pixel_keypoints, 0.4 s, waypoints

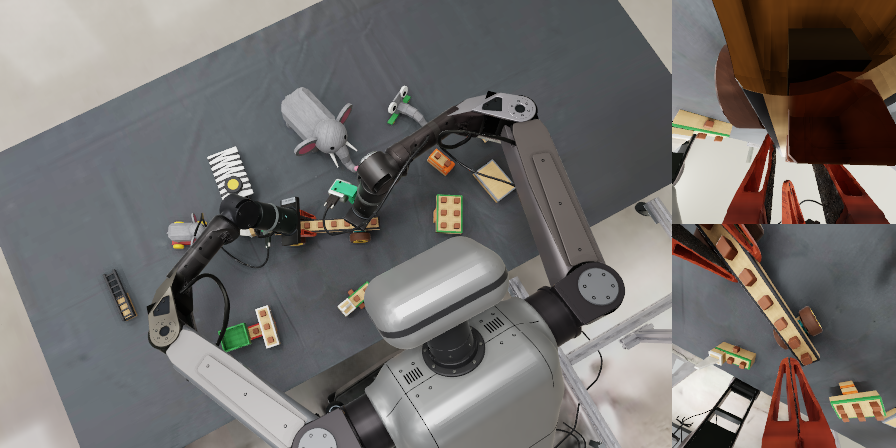R 63 -11 1181, -10 36 93, 52 -78 35, 0. L -56 5 1238, 61 12 78, -5 -98 19, 31. Camera 1281, 0 -21 -98

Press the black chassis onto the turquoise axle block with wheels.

R535462500 L443493504477493502478515504
